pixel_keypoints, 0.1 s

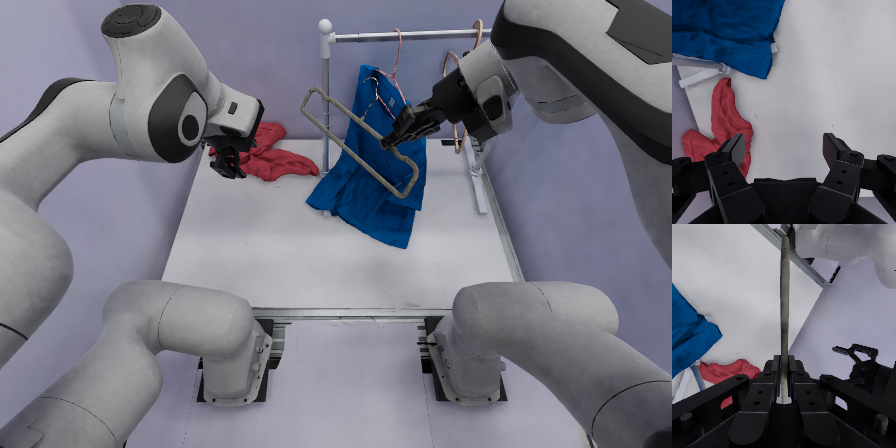R 106 -159 544, -70 37 62, -63 9 -77, 6. L -201 -147 637, 10 26 96, -25 94 -23, 68. Camera 865, -2 -49 -87

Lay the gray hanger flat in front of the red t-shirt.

R587332597536387553532385560 L394346452417414474431363453
